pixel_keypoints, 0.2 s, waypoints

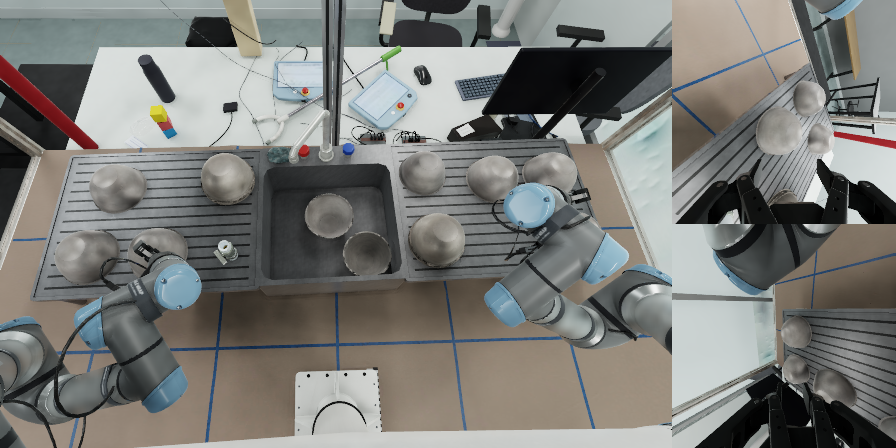R 533 -50 795, 66 -6 75, -71 25 65, 35. L -448 90 845, -55 -7 83, -60 -66 -45, 80. Camera 1186, 2 -37 -93

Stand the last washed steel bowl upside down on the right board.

R711470500736463497706475503 L312551393296524421335567412
